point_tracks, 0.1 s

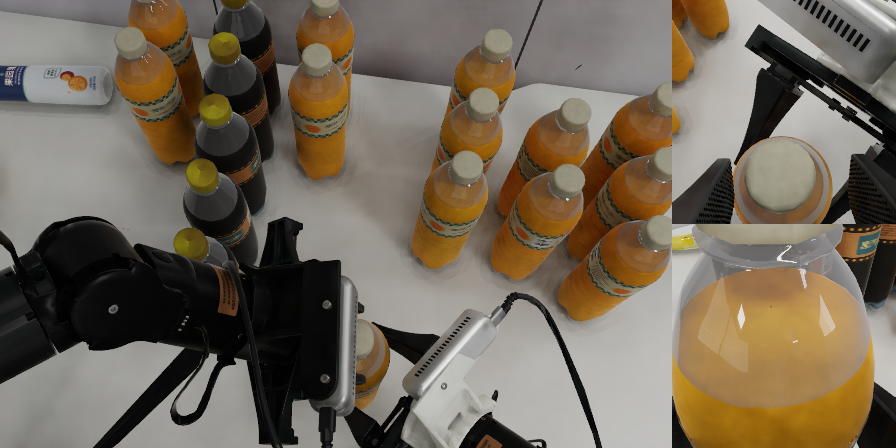R 21 128 669, -72 -42 56, 64 -72 28, 64. L 8 94 583, 67 28 69, 0 93 -37, 51. Camera 865, 0 -36 -93
0: (465.8, 441.1, 0.602)
1: (329.0, 400.6, 0.657)
2: (387.2, 329.6, 0.681)
10: (230.9, 313.7, 0.500)
11: (346.6, 387.6, 0.570)
12: (346.5, 299.9, 0.596)

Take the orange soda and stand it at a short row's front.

0: (466.1, 440.5, 0.602)
1: (334.9, 393.5, 0.660)
2: (382.9, 334.9, 0.680)
10: (241.8, 313.3, 0.507)
11: (355.1, 362.2, 0.584)
12: (354.4, 317.8, 0.597)
